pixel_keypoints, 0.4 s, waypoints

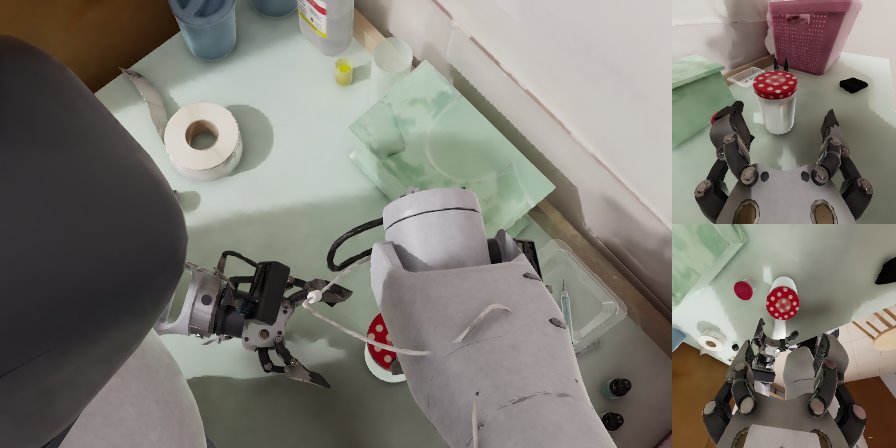R 78 105 876, 0 30 95, 16 94 -30, 87. L 4 140 1005, 97 24 -2, -24 93 -30, 97. Camera 1105, 0 -30 -95

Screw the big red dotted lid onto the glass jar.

done
